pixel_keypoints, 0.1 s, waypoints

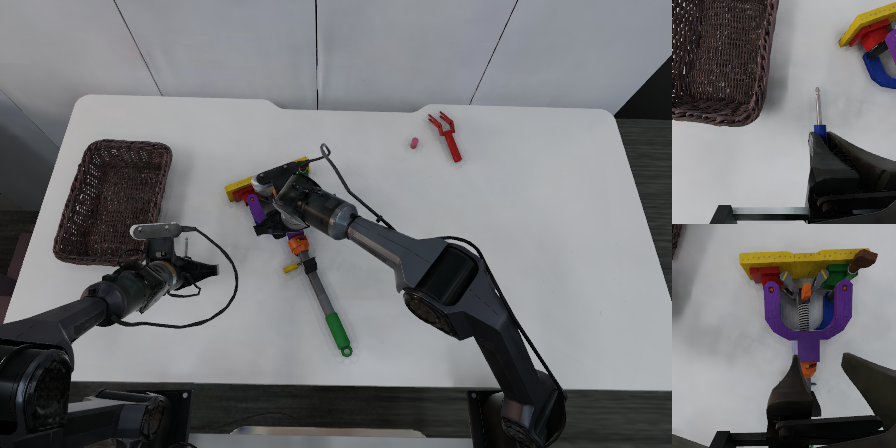R -83 -7 885, -12 16 98, 91 -37 17, 56. L -301 88 857, -6 -1 100, 100 -8 6, 13. Camera 903, 3 -41 -91

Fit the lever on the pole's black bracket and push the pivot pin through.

R485458466459484470498462473 L328578500354566500343567501
